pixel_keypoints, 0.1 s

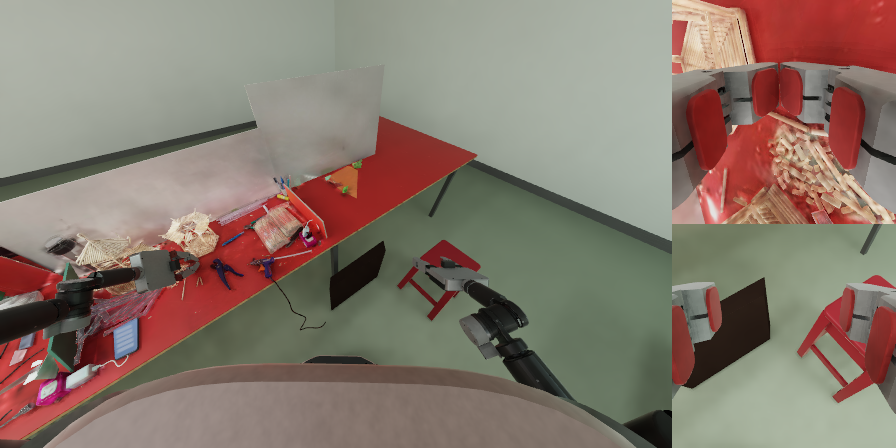R 421 167 855, 2 -10 99, 100 2 -1, 106. L -680 188 911, 1 7 100, 26 96 -7, 10. Base. Camera 808, -1 -67 -74

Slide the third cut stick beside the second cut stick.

R606568500578554500606555500 L339565498360561499360556498
